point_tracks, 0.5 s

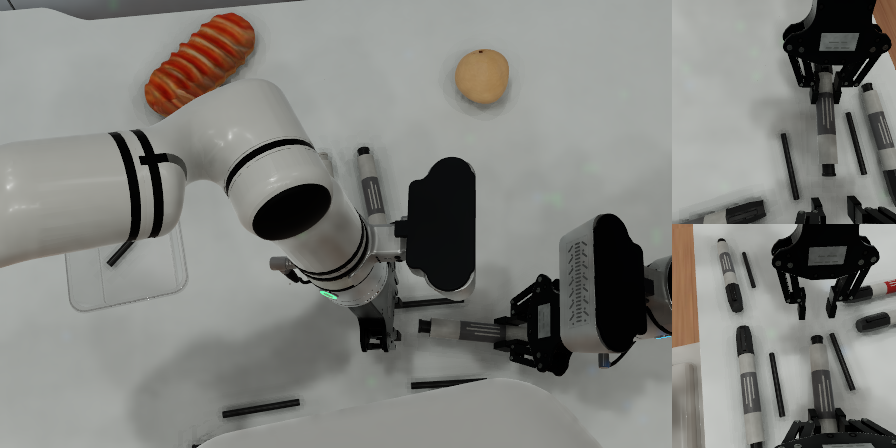R 166 106 737, -50 27 82, 9 -93 37, 18. L 52 90 728, 27 37 89, -7 93 -37, 27. Camera 774, 0 -37 -93
0: (605.8, 311.5, 0.638)
1: (507.5, 353.5, 0.730)
2: (508.0, 314.7, 0.744)
10: (360.6, 279.6, 0.621)
11: (389.7, 342.4, 0.719)
12: (391.7, 294.1, 0.737)

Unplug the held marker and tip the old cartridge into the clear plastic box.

0: (605.7, 311.7, 0.639)
1: (507.7, 344.3, 0.734)
2: (507.9, 324.1, 0.741)
10: (369.2, 279.5, 0.625)
11: (395.1, 343.4, 0.723)
12: (398.6, 295.9, 0.740)
